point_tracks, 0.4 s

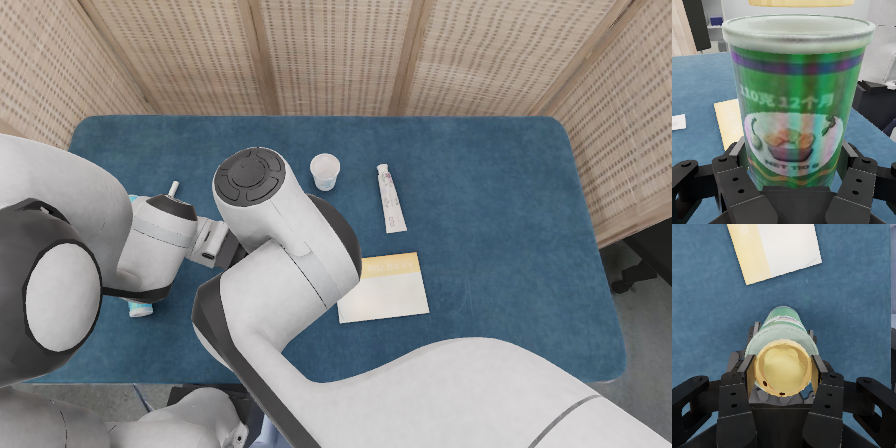R -88 69 647, -2 35 94, -16 92 -35, 44. L -89 110 759, 89 40 23, -31 89 -33, 65. Camera 861, 2 -35 -94
0: (277.9, 242.2, 0.534)
1: (290.3, 245.7, 0.658)
2: (282.9, 280.2, 0.636)
10: (239.2, 254.7, 0.731)
11: (286.4, 295.6, 0.745)
12: (300.5, 257.6, 0.773)

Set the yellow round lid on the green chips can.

0: (278.3, 243.3, 0.542)
1: (288.2, 256.7, 0.659)
2: (285.4, 269.7, 0.650)
10: (239.2, 254.6, 0.731)
11: (289.9, 286.2, 0.752)
12: (297.3, 266.2, 0.766)
